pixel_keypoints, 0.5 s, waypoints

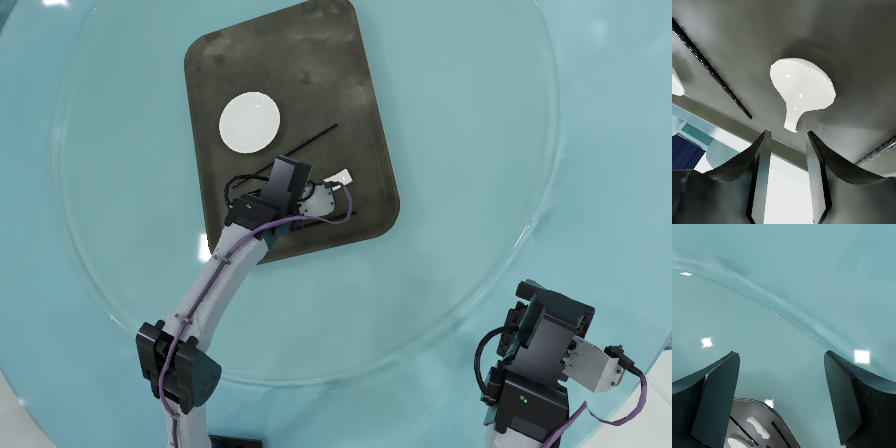R 304 130 734, 55 -23 80, -15 92 36, 69. L -152 -39 954, -12 -20 97, 25 94 23, 28. Camera 909, -21 -18 -96

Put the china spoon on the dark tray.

R671671498698587500682655498 L399500454405502461393460455
